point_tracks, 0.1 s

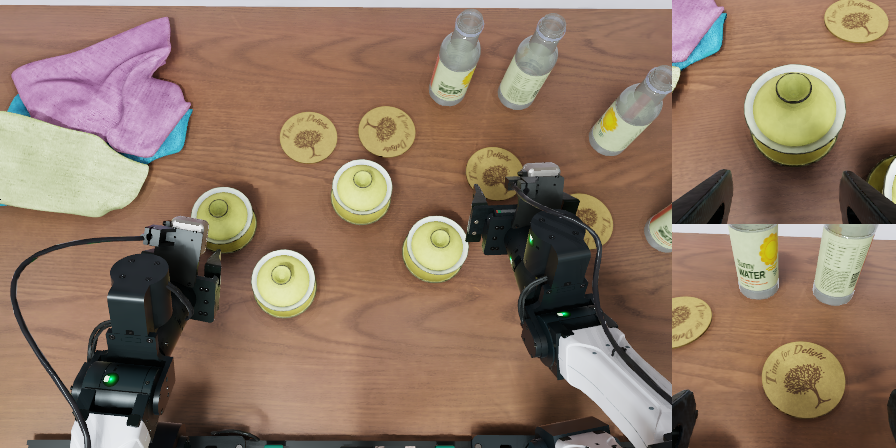R 241 -45 854, -3 -70 72, 100 -4 1, 91. L -186 40 816, 11 -53 84, 98 19 -2, 53. Camera 913, 2 -34 -94
0: (532.8, 255.5, 0.768)
1: (470.1, 193.4, 0.853)
2: (550.0, 190.4, 0.854)
10: (163.8, 313.1, 0.715)
11: (222.4, 259.5, 0.816)
12: (168.6, 249.2, 0.817)

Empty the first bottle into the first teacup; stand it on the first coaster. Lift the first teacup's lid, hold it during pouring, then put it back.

0: (521.5, 226.5, 0.777)
1: (462.5, 162.3, 0.856)
2: (542.0, 161.1, 0.857)
10: (166.2, 293.4, 0.706)
11: (224.3, 241.5, 0.807)
12: (170.4, 232.2, 0.808)
